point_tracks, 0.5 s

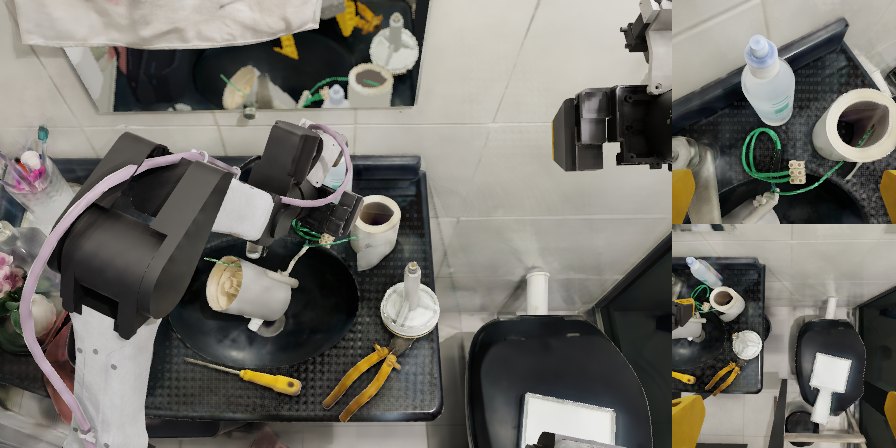R 263 -77 584, -3 -2 100, 100 -4 3, 94. L -26 -51 960, 31 -15 94, 88 43 -22, 94. Camera 1027, 0 -45 -89
0: (708.6, 119.3, 0.464)
1: (565.4, 140.9, 0.582)
2: (689.8, 136.4, 0.586)
10: (287.7, 198.9, 0.848)
11: (352.2, 205.8, 0.948)
12: (285.2, 173.8, 0.973)

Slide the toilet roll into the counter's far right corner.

10: (312.8, 249.3, 0.880)
11: (375.5, 254.2, 0.976)
12: (313.3, 217.2, 1.005)
